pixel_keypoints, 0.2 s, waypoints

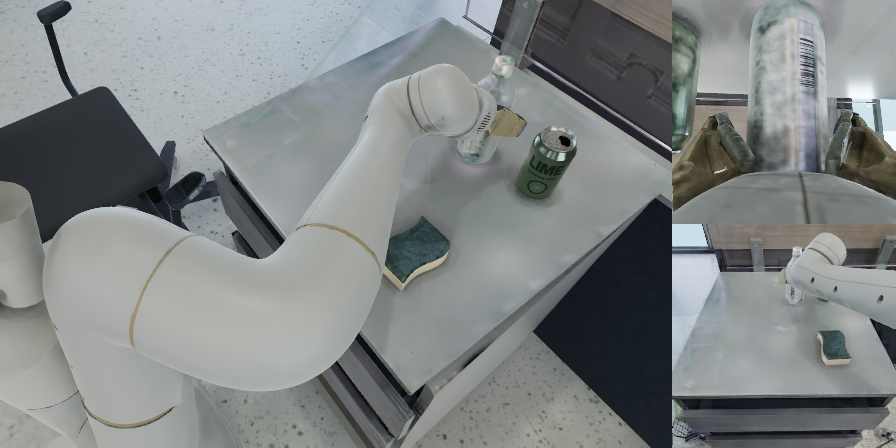R 259 -186 820, 59 -15 80, -70 -59 40, 93. Camera 669, 0 -56 -83

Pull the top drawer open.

R627330500684360499626308501
